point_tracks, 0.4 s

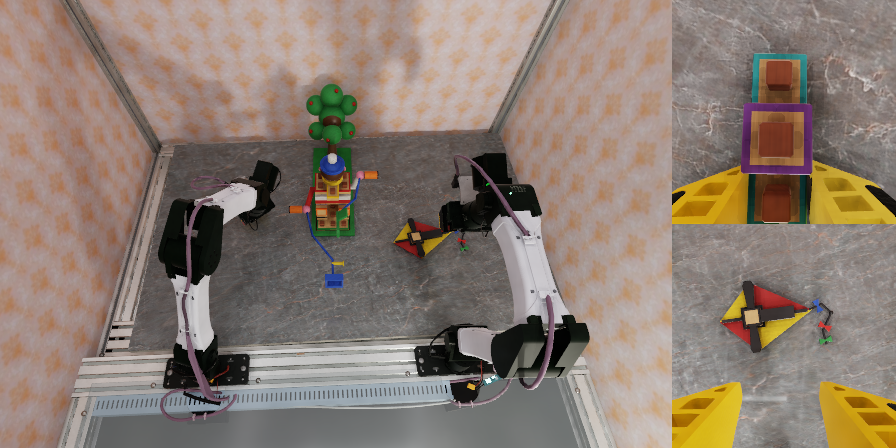R 290 -7 870, -3 13 99, 100 -4 4, 49. L -258 -39 1120, -33 12 94, 76 -55 34, 31. Camera 956, 0 -52 -85
0: (480.1, 212.8, 0.751)
1: (444.4, 221.8, 0.868)
2: (473.4, 220.6, 0.871)
10: (256.1, 204.4, 1.007)
11: (258.0, 206.7, 1.128)
12: (243.8, 215.7, 1.111)

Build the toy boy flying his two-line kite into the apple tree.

0: (475.3, 208.9, 0.747)
1: (433.6, 217.2, 0.859)
2: (463.1, 219.7, 0.870)
10: (254.1, 193.6, 0.958)
11: (253.2, 197.3, 1.075)
12: (247.3, 200.9, 1.069)
